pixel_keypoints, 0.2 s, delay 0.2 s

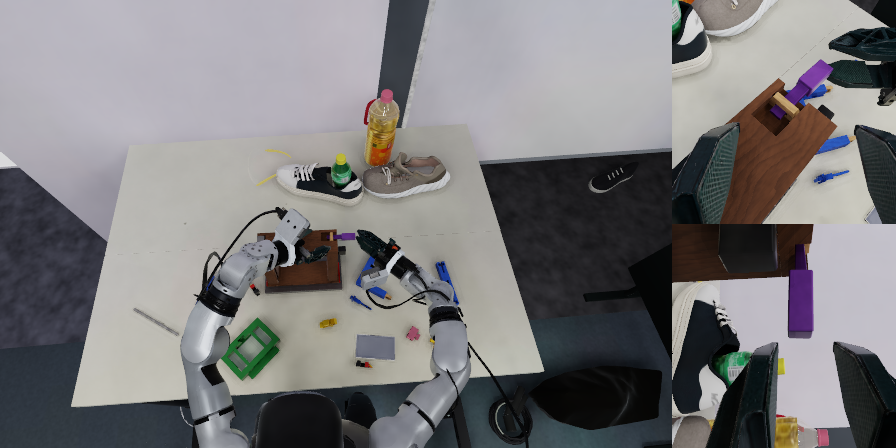R 57 29 907, -76 -58 31, 3 -49 -87, 27. L -41 35 856, 68 -20 71, 67 56 -48, 59. Camera 1035, 1 -47 -88

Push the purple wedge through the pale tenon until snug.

R568567500526526497527513504 L439545500494541498469508502
